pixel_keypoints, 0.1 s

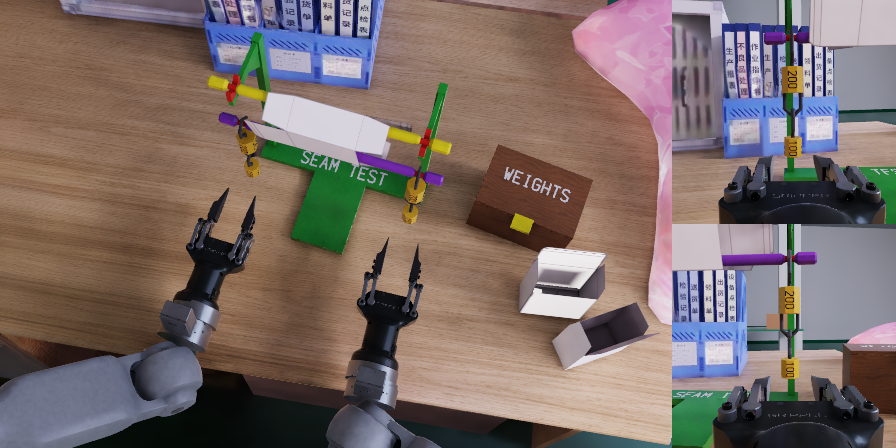R 101 36 1160, 24 -91 34, 97 22 -9, 43. L -153 -41 1191, 30 -88 36, 95 29 -11, 44. Camera 1163, 0 -39 -92

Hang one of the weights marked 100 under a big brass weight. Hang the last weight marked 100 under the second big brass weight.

done
